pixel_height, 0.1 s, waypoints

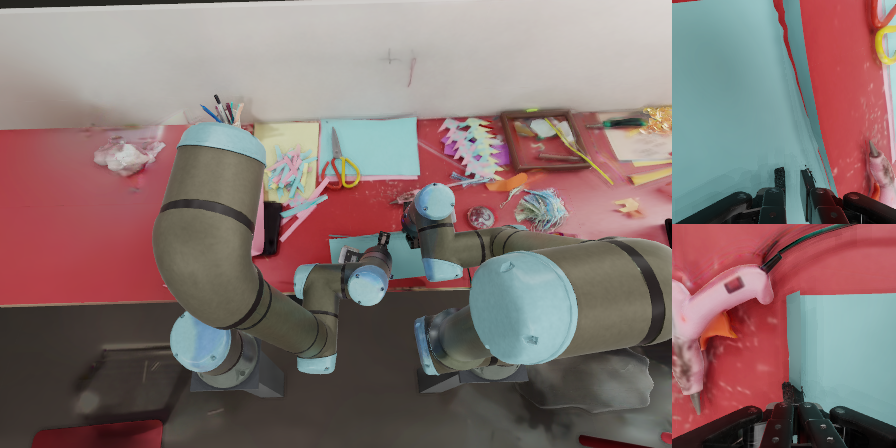R 185 995 493, -3 96 27, 12 27 -96, 2. L 114 997 439, 20 76 61, 24 -64 73, 15. Camera 1017, -1 89 46, 100 1 0

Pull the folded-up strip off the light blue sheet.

R407230023499500500498 L382249020499498500501
